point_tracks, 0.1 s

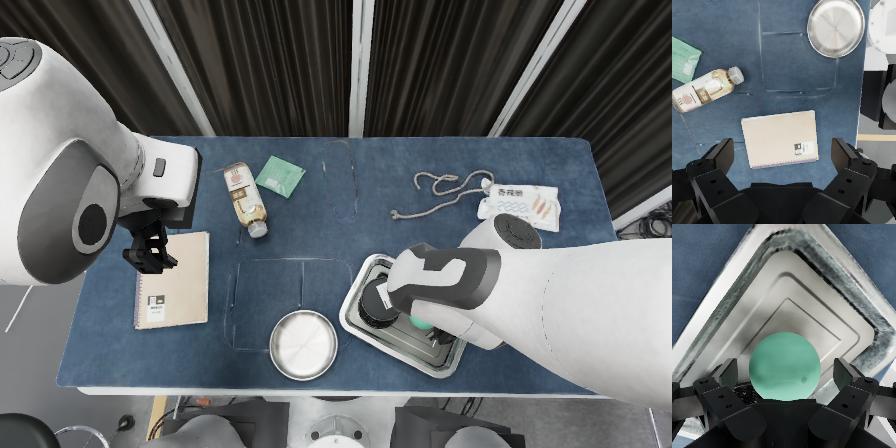R 179 179 809, -20 52 83, 21 85 -48, 85. L -233 11 581, 2 37 93, -2 93 -37, 85. Camera 857, -1 -37 -93
0: (450.8, 290.6, 0.709)
1: (416.8, 288.8, 0.834)
2: (433.4, 338.9, 0.784)
10: (134.5, 195.7, 0.470)
11: (168.5, 267.1, 0.562)
12: (180.5, 199.0, 0.601)

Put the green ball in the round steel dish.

0: (451.1, 290.5, 0.709)
1: (417.0, 288.7, 0.834)
2: (433.6, 338.8, 0.784)
10: (134.5, 195.8, 0.470)
11: (168.5, 267.2, 0.562)
12: (180.5, 199.1, 0.601)
